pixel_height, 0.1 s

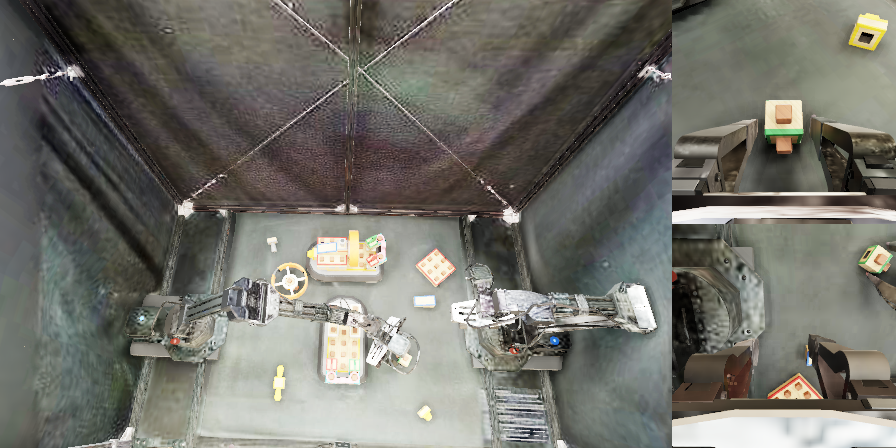R 358 1029 208, 0 100 0, -100 0 3, 45. L 197 1200 142, 64 65 -40, -53 0 -85, 45. Camera 1228, 0 90 44, 100 0 0

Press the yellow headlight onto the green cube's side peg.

R471323199500500500501 L404357036500500499501
